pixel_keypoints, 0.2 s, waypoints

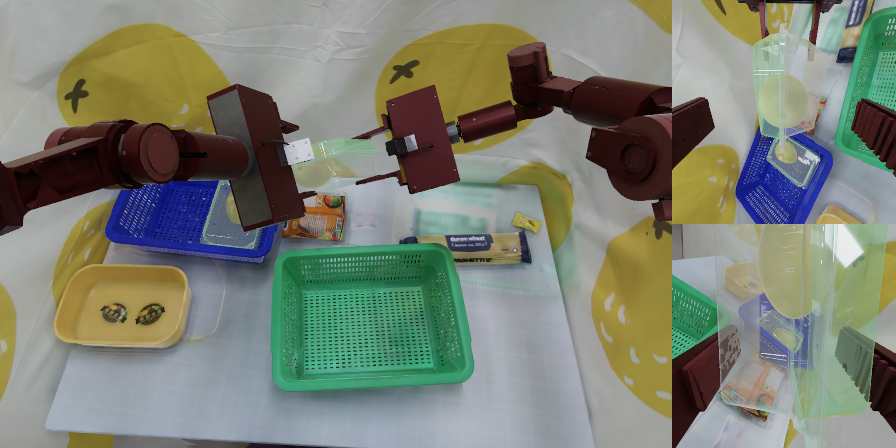R 39 -110 789, -93 25 29, -26 -97 -1, 65. L -55 -90 655, 34 -10 94, 27 96 1, 92. Camera 890, 0 -52 -86

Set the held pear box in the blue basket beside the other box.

R589376500525426500519389500 L435407564480464553461359554
